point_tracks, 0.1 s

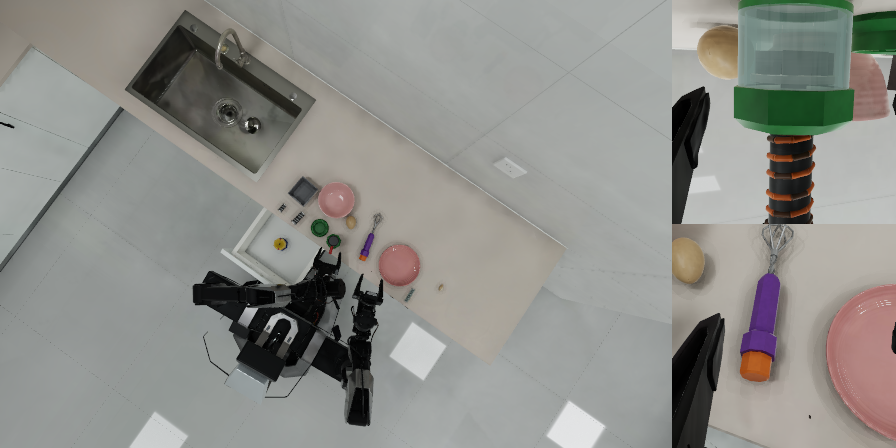R 130 200 1271, 25 -87 43, 96 26 -2, 64. L -22 115 1426, 22 -79 57, -97 -24 4, 73. Camera 1478, 0 -6 -100
0: (364.7, 311.2, 1.220)
1: (360.4, 275.9, 1.272)
2: (382.8, 282.1, 1.270)
10: (323.5, 278.0, 1.357)
11: (319.6, 249.4, 1.427)
12: (341.6, 255.0, 1.424)

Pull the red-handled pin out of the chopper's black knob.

0: (364.6, 311.2, 1.220)
1: (360.4, 275.9, 1.272)
2: (382.7, 282.0, 1.270)
10: (321.0, 280.5, 1.336)
11: (320.0, 254.1, 1.421)
12: (339.9, 258.8, 1.407)
